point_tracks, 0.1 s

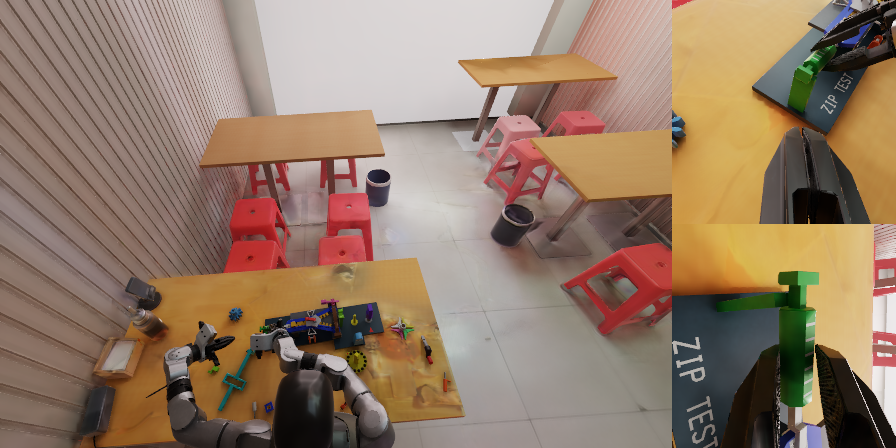R -229 375 1027, -43 -2 90, -3 -100 -4, 18. L -347 381 957, 69 -8 71, 66 47 -59, 0. Camera 1085, -3 -67 -74
0: (280.9, 342.0, 0.919)
1: (272.2, 334.1, 1.028)
2: (271.9, 323.7, 1.027)
10: (194.2, 353.0, 0.871)
11: (233.3, 340.6, 0.951)
12: (230.6, 336.3, 0.963)

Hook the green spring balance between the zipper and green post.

0: (278.9, 342.6, 0.917)
1: (271.2, 332.8, 1.027)
2: (270.7, 326.5, 1.026)
